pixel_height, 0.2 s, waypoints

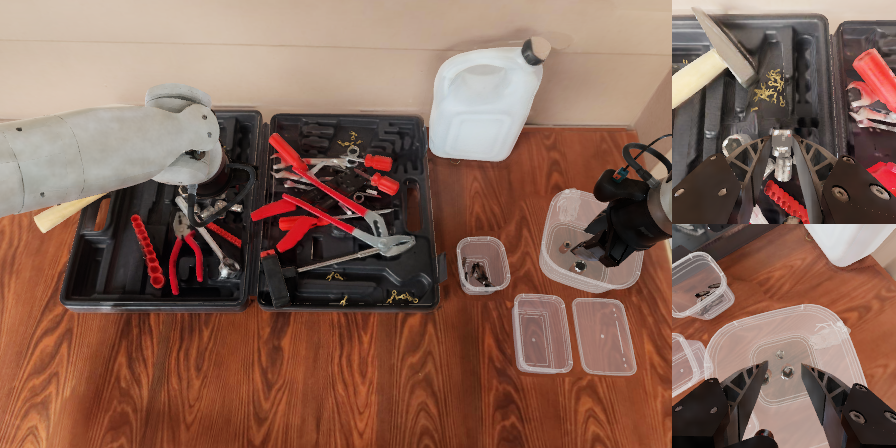R 380 738 363, -27 94 18, 59 2 80, 41. L -188 748 463, 0 95 32, 100 1 -2, 22. Camera 788, 0 88 47, 100 0 0

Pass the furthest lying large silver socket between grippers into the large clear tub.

R602226102503499502501 L217177076500501495478
